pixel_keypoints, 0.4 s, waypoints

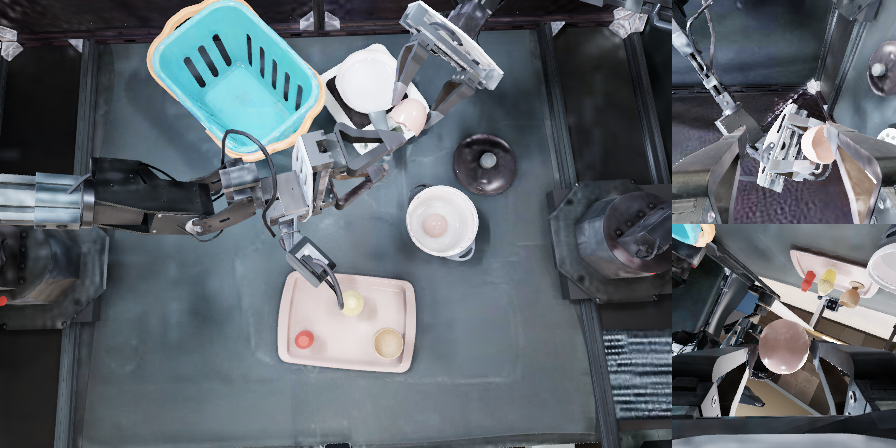R 102 -151 571, -55 81 19, 81 46 35, 45. L 60 -78 499, 95 -23 20, -13 31 94, 64. Camera 739, 1 -20 -98

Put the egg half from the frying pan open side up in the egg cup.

R655281498583346410611396389 L451432500544424504562372495
